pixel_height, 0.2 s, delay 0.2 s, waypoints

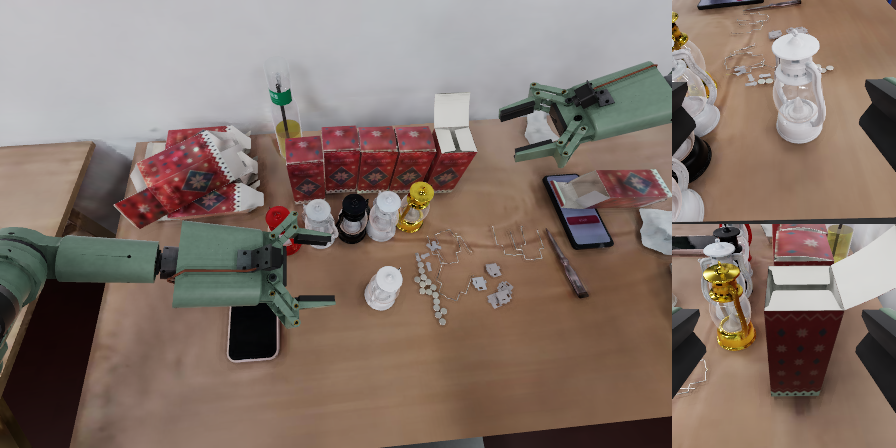R 282 392 349, -92 40 -6, -6 -1 100, 71. L -6 422 131, 90 42 9, 6 8 -99, 75. Camera 551, 0 90 43, 100 0 0

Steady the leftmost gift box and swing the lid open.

R559138221500500500504 L290195188501499502501
